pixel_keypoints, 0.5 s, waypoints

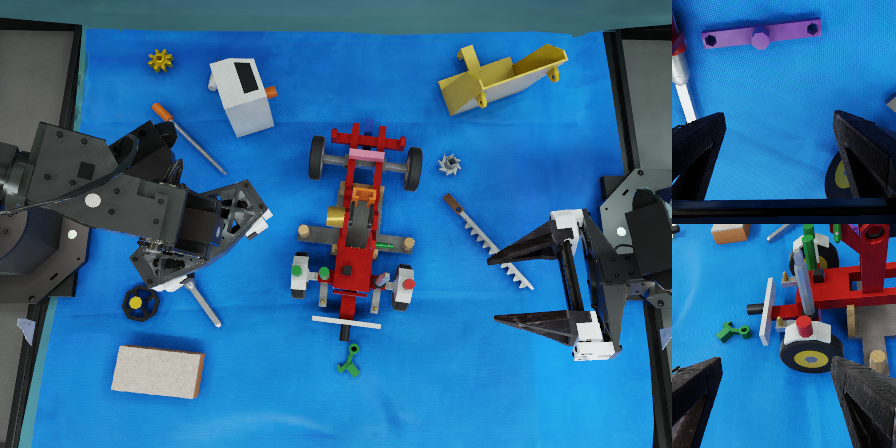R 183 72 503, -94 13 32, 2 -90 43, 61. L -148 25 583, -2 15 99, 82 -57 11, 61. Camera 657, 1 -23 -97

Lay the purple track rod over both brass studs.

R796582494677659506666541476 L368534526402499524350561516
